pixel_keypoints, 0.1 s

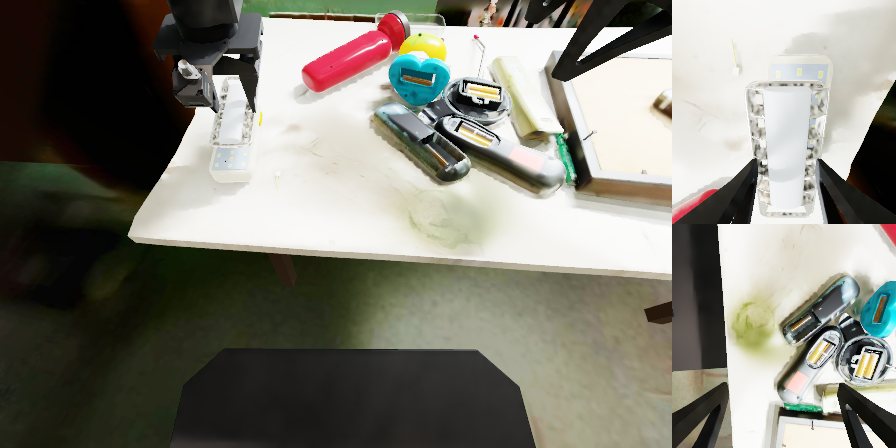R 181 -157 247, -27 47 84, 8 -86 50, 84. L -131 -156 385, -1 48 88, -100 3 -3, 45. Base. Camera 326, 0 -51 -86

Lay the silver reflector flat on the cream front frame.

R896057502739276495700171505 L358171513374327511418325508 B500500500
